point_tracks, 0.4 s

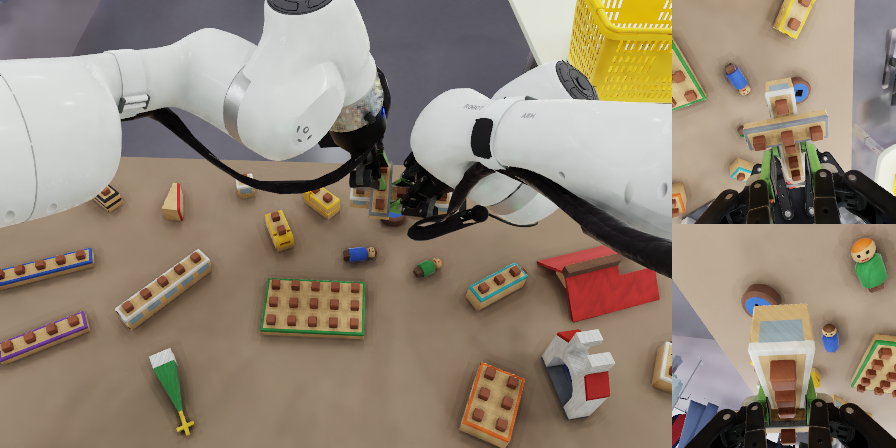R 98 -43 880, -48 31 82, -11 91 -41, 32. L 62 -76 815, 27 42 87, 12 -91 40, 31. Camera 778, 0 -62 -78
0: (446.0, 166.9, 0.782)
1: (398.6, 182.5, 0.891)
2: (396.4, 211.6, 0.869)
10: (358.6, 126.2, 0.711)
11: (379.5, 157.9, 0.825)
12: (376.5, 188.1, 0.805)

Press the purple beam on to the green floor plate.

0: (446.1, 166.9, 0.782)
1: (398.0, 191.3, 0.884)
2: (397.1, 202.4, 0.876)
10: (359.4, 134.7, 0.731)
11: (380.5, 165.1, 0.844)
12: (377.7, 194.6, 0.823)
